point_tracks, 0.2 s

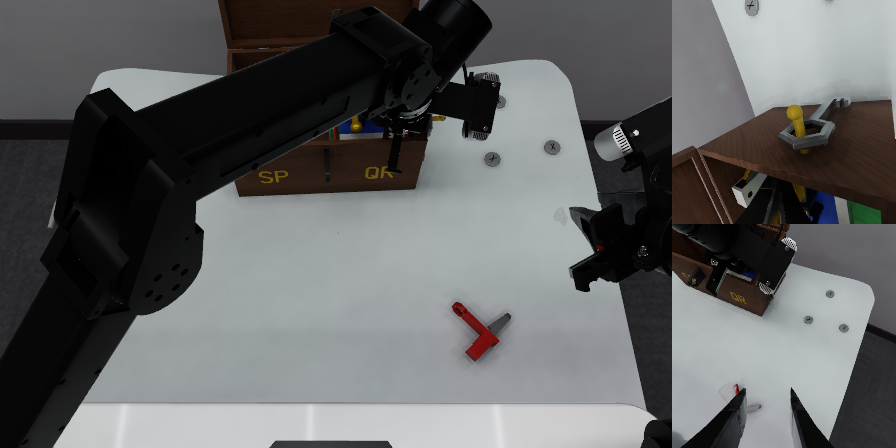R 235 -14 527, -33 -26 91, 88 -43 20, 30. L 84 -151 711, 12 -11 99, -17 98 13, 0. Camera 691, 0 -43 -90
0: (713.2, 247.9, 0.418)
1: (570.3, 219.9, 0.522)
2: (613.3, 197.1, 0.532)
10: (403.6, 90.2, 0.592)
11: (402.5, 109.9, 0.712)
12: (405.5, 93.6, 0.710)

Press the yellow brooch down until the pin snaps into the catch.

0: (713.1, 248.0, 0.418)
1: (570.1, 220.1, 0.522)
2: (613.4, 197.1, 0.532)
10: (395.6, 80.5, 0.571)
11: (394.2, 105.8, 0.691)
12: (397.5, 89.1, 0.689)
